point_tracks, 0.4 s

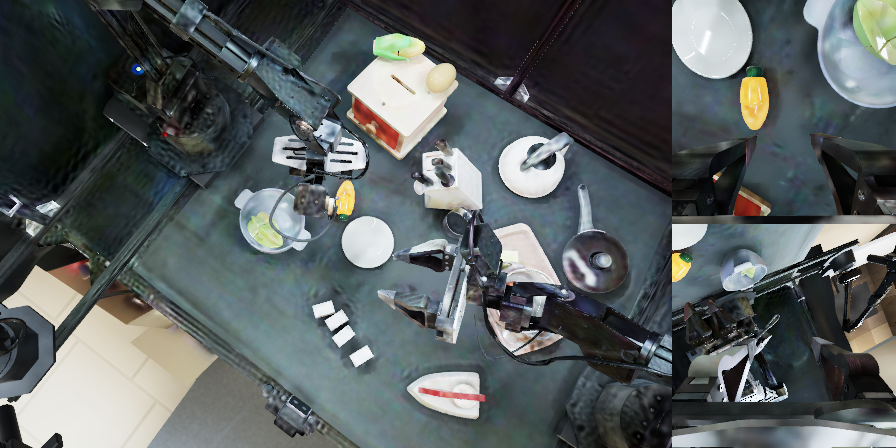R 89 75 660, -91 -17 36, -38 70 -61, 61. L -20 -89 838, 4 30 95, -99 -8 7, 48. Camera 875, 0 -25 -97
0: (486.1, 296.2, 0.616)
1: (406.9, 255.6, 0.684)
2: (390.2, 299.3, 0.635)
10: (320.0, 143.8, 0.724)
11: (306.5, 173.4, 0.841)
12: (343.6, 176.1, 0.836)

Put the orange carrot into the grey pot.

10: (344.1, 166.2, 0.741)
11: (327.4, 192.2, 0.857)
12: (363.7, 195.2, 0.853)
